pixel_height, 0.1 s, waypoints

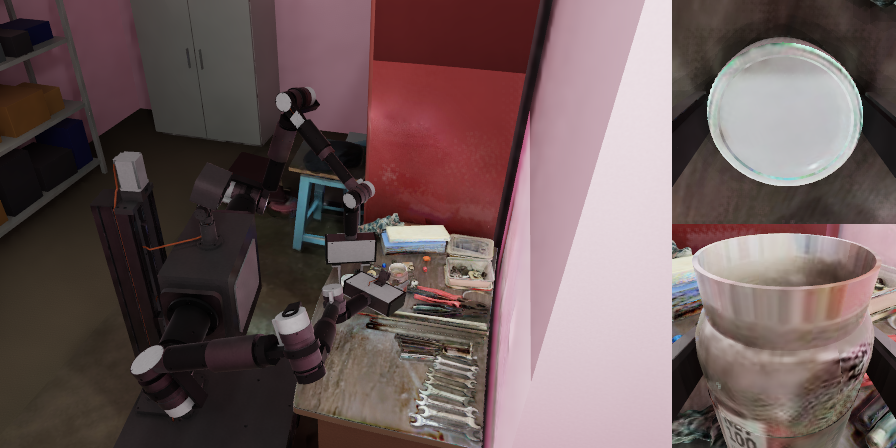R 176 1046 1247, 60 22 77, 79 0 -61, 59. L 44 1128 1344, 0 100 0, 100 0 8, 56. Base. Camera 1146, 0 56 83, 100 0 0

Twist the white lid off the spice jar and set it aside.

R396279100500501499459 L350279016500500501514 B500500500
